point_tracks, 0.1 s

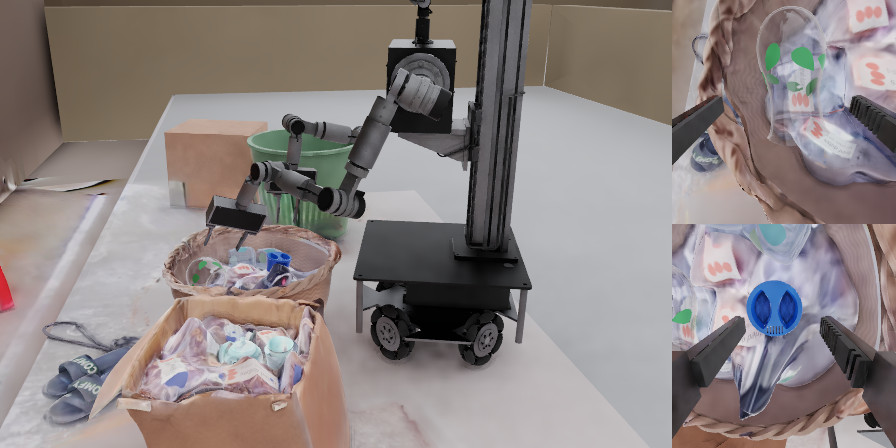R -164 -16 2149, -14 94 30, 93 1 37, 54. L -342 62 1963, -42 66 62, 89 18 42, 92. Base. Camera 1103, 0 -94 -34
0: (290.3, 184.2, 2.113)
1: (275.4, 219.0, 2.135)
2: (296.8, 219.4, 2.163)
10: (235.2, 218.0, 1.888)
11: (240.0, 247.6, 1.986)
12: (204.1, 241.5, 1.939)
base: (0.000, 0.000, 0.000)

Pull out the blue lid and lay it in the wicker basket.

0: (292.7, 174.5, 2.113)
1: (276.5, 209.4, 2.134)
2: (300.3, 209.9, 2.165)
10: (237.3, 207.6, 1.871)
11: (242.0, 238.0, 1.969)
12: (205.8, 231.7, 1.922)
base: (0.000, 0.000, 0.001)
